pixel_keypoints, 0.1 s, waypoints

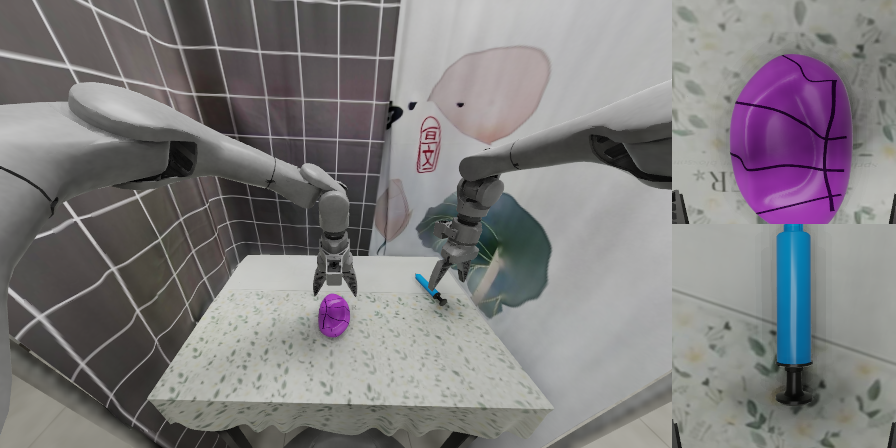R 383 203 664, 2 89 46, 96 -15 25, 119. L -2 224 630, 1 83 55, -100 0 1, 119. Base. Camera 614, -1 -88 -48

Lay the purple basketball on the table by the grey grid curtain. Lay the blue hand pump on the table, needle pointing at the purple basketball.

R619546499593595501626581500 L499563500478602500520602500 B510501500
